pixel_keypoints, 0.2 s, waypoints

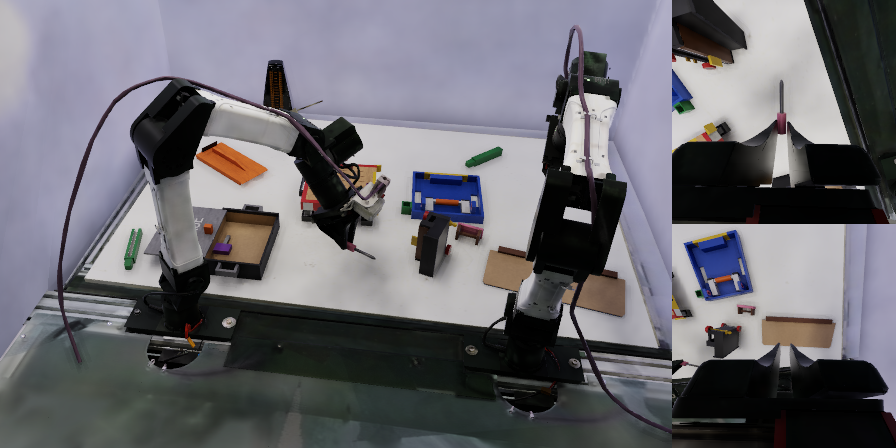R 402 -84 1112, 16 28 95, 96 19 -22, 14. L 23 33 1192, 51 80 32, -55 59 -59, 13. Camera 863, 0 -77 -63

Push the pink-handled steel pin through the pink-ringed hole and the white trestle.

R732392500708428501730434499 L485476520511556517517547510
